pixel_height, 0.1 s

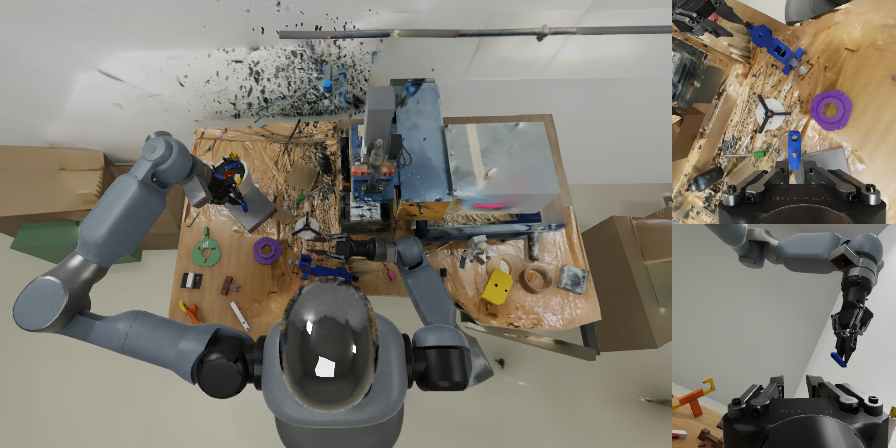R -92 1041 334, -99 -17 1, 8 -43 90, 24. L -280 977 444, 29 95 10, -84 31 -46, 13. Camera 1283, -1 93 36, 100 1 0

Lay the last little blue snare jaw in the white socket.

R309245241500500500501 L239198305502503506487
